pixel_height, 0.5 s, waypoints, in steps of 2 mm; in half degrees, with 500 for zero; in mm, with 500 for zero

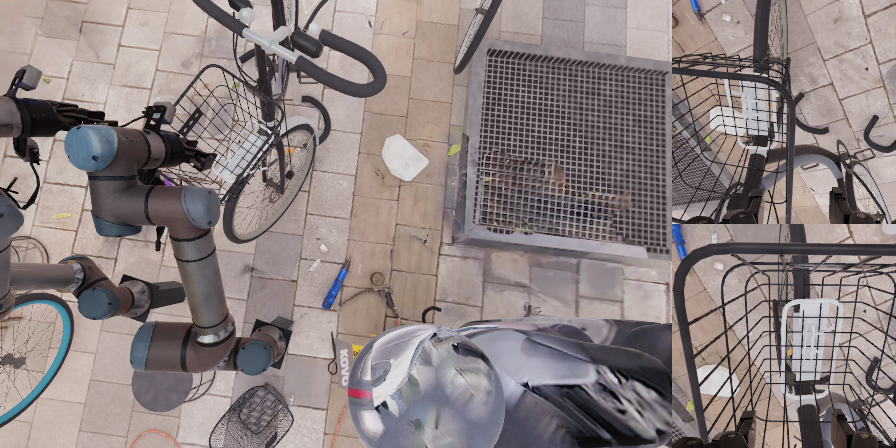R -341 799 294, 23 92 33, -82 1 57, 56. L -553 741 348, 44 83 35, -80 19 56, 48. Camera 1812, 0 99 13, 100 0 0

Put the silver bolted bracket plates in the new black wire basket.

R199152518504500498501 L106120535501499500501
